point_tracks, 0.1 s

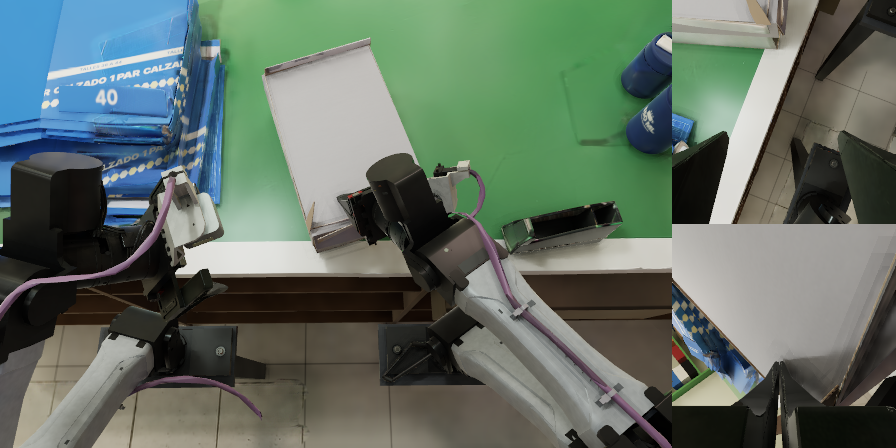R 17 -40 722, -30 -38 87, 28 84 46, 0. L -158 40 589, 72 -7 70, 37 88 -29, 83. Camera 796, 0 -32 -95
0: (376.2, 228.3, 0.617)
1: (345.5, 192.0, 0.717)
2: (349.0, 203.3, 0.726)
10: (109.0, 268.7, 0.505)
11: (222.1, 293.9, 0.573)
12: (198.0, 219.5, 0.604)

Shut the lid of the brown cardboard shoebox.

0: (375.9, 228.8, 0.620)
1: (347.1, 192.0, 0.720)
2: (350.4, 203.2, 0.730)
10: (109.0, 268.7, 0.505)
11: (222.2, 294.1, 0.573)
12: (197.9, 219.3, 0.604)
